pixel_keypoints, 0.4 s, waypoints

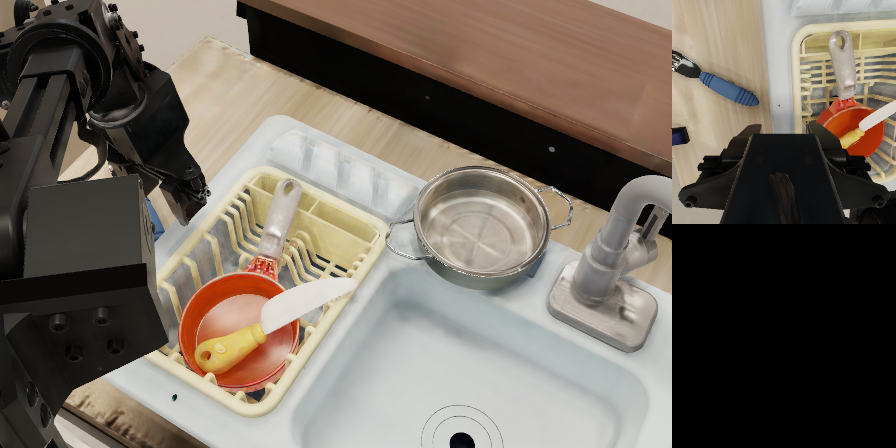R -124 -23 609, 15 55 82, 81 41 -42, 38. Camera 614, 0 -58 -82

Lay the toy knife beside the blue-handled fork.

R307364441361507449387593424
